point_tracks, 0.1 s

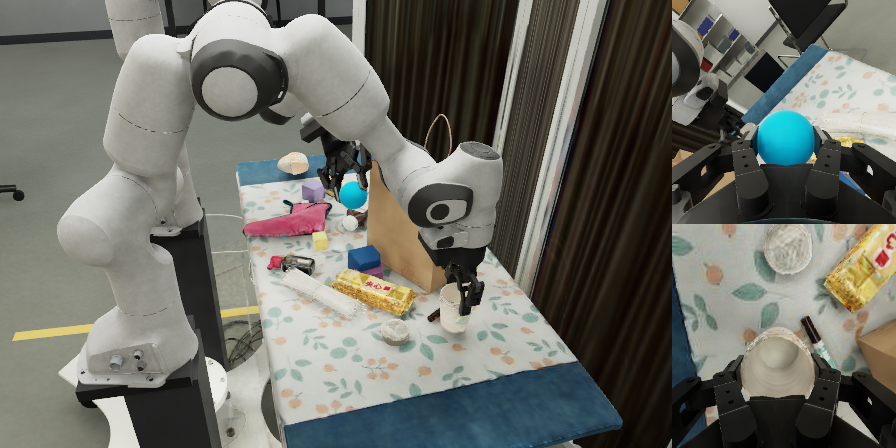R 243 148 1096, 1 83 56, -24 -55 80, 60. L 33 -72 1186, 21 88 -43, -77 42 48, 51. Camera 818, 0 -84 -55
0: (464.9, 250.1, 1.029)
1: (466.2, 311.6, 1.064)
2: (449.3, 285.3, 1.129)
10: (339.4, 145.4, 1.238)
11: (338.5, 197.9, 1.203)
12: (364.3, 183.1, 1.169)

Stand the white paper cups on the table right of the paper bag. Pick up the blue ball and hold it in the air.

0: (461.1, 258.3, 1.035)
1: (464.0, 319.3, 1.069)
2: (447.6, 293.2, 1.134)
10: (338.5, 144.5, 1.237)
11: (337.7, 197.0, 1.202)
12: (363.4, 182.1, 1.168)
